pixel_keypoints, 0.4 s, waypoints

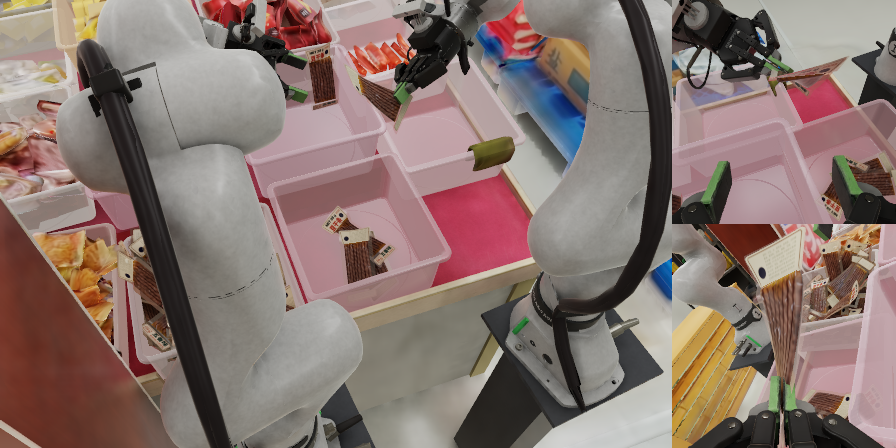R 122 -246 1143, -58 76 -29, -57 -14 81, 7. L -58 -267 1106, 89 22 40, 5 83 -55, 83. Camera 1113, 0 -58 -82

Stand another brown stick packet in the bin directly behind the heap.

R591233490561293487553293482 L404261503467320497469252490
